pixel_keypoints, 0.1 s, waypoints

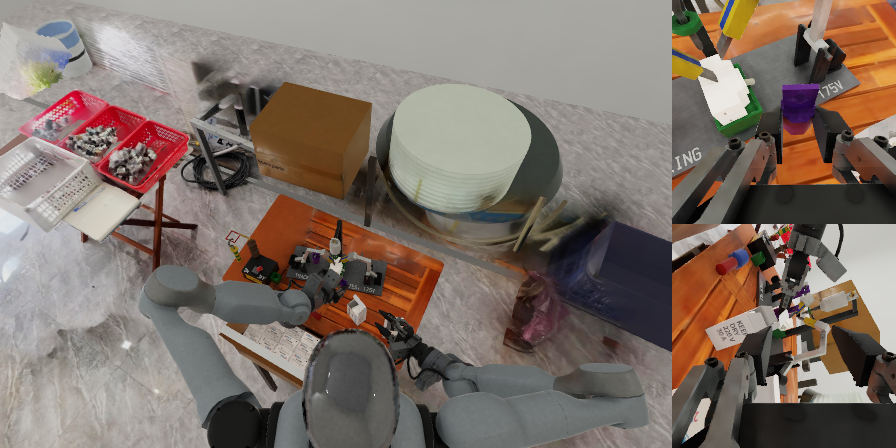R 134 293 1235, -68 -47 56, 15 -84 -53, 54. L 28 210 1381, 52 -9 85, 76 51 -41, 26. Camera 1338, -2 -57 -82

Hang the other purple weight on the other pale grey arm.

R573678499541655502546626498 L499601490516588499511584490
